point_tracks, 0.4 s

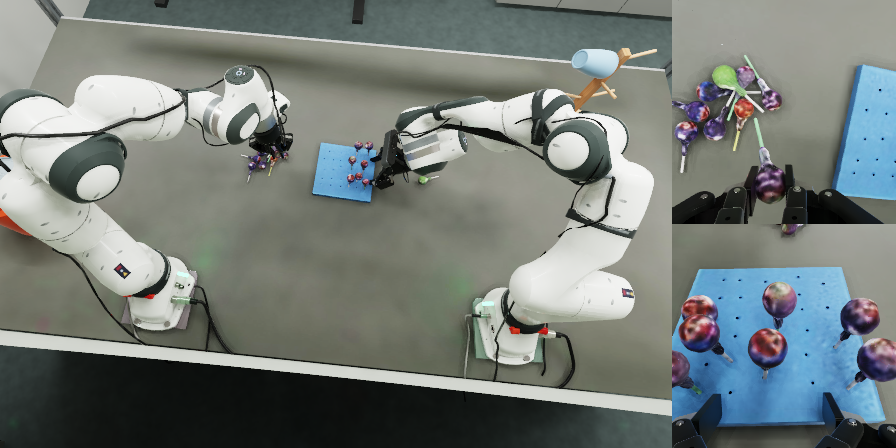R 117 -178 1327, -67 15 73, 16 -93 33, 84. L -185 -222 1231, 12 35 93, 99 -8 -10, 26. Camera 1206, 2 -34 -94
0: (397.9, 162.8, 1.240)
1: (368.3, 185.6, 1.309)
2: (372.2, 158.6, 1.344)
10: (267.0, 132.6, 1.120)
11: (285.0, 153.5, 1.229)
12: (270.9, 154.9, 1.233)

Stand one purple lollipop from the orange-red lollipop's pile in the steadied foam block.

0: (396.6, 165.2, 1.258)
1: (367.6, 188.0, 1.327)
2: (371.3, 161.3, 1.362)
10: (297.0, 128.7, 1.139)
11: (316.4, 159.3, 1.215)
12: (310.6, 161.9, 1.217)
